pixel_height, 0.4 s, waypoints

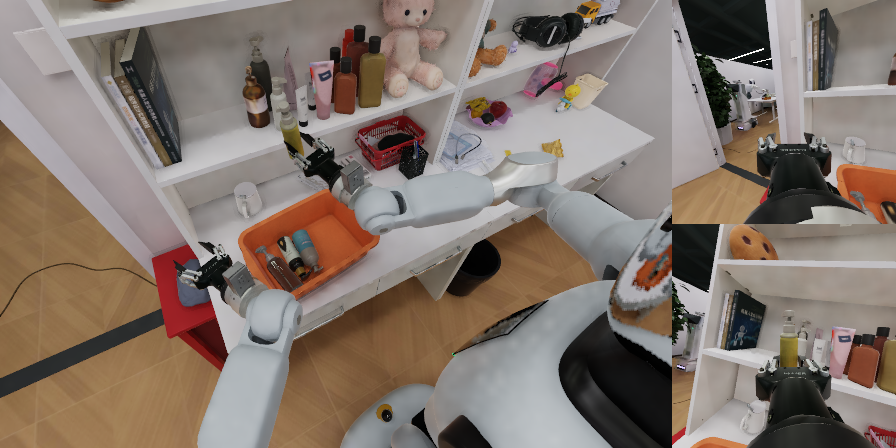R -108 490 649, -66 -9 75, 75 -18 64, 41. L -352 629 401, -79 18 59, 61 7 79, 68. Camera 895, 0 79 61, 100 0 0

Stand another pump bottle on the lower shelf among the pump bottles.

R264116437478520511459 L188252266500500500501
